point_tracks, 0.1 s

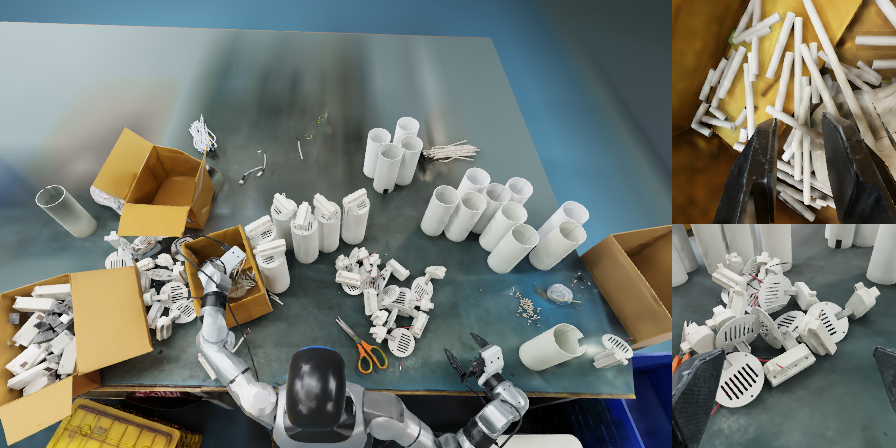R 325 311 931, -45 -57 69, 89 -33 31, 82. L -351 156 1151, -5 11 99, 75 66 -4, 22. Camera 1123, 3 -54 -84
0: (495.2, 383.6, 0.848)
1: (444.8, 351.8, 0.915)
2: (475.5, 334.9, 0.947)
10: (216.5, 273.2, 1.032)
11: (231.9, 276.6, 1.150)
12: (222.3, 268.1, 1.152)

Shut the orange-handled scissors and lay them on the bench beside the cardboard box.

0: (495.2, 383.6, 0.848)
1: (444.8, 351.8, 0.915)
2: (475.5, 335.0, 0.947)
10: (216.4, 273.3, 1.029)
11: (232.4, 276.6, 1.147)
12: (222.7, 268.0, 1.149)
